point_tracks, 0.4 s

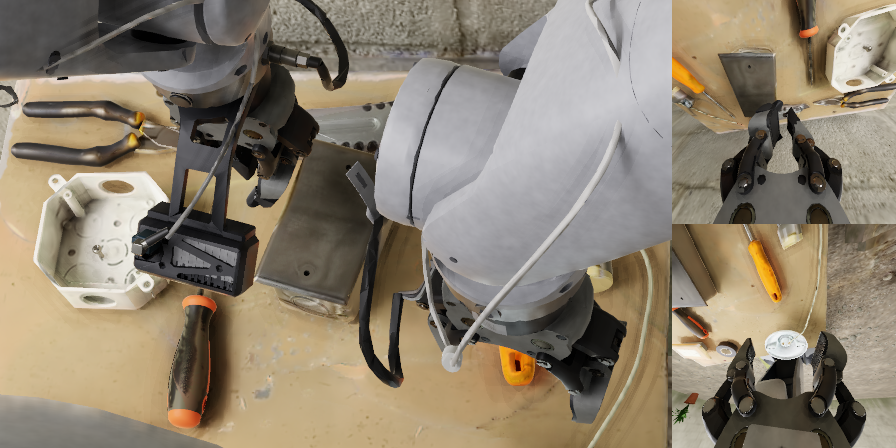R 110 80 917, 14 42 89, 93 26 -27, 83. L -49 -40 1026, 16 39 91, -94 -22 26, 6. Camera 979, -14 -42 -89
0: (516.9, 279.6, 0.810)
1: (441.4, 336.0, 0.931)
2: (610.7, 385.8, 0.903)
10: (218.8, 74.9, 0.917)
11: (242.2, 159.2, 1.029)
12: (278.5, 167.5, 1.023)

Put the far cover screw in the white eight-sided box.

0: (464.9, 241.0, 0.829)
1: (396.7, 301.8, 0.950)
2: (563.0, 350.0, 0.922)
10: (135.5, 91.2, 0.925)
11: (169.4, 176.5, 1.035)
12: (197.3, 183.2, 1.030)
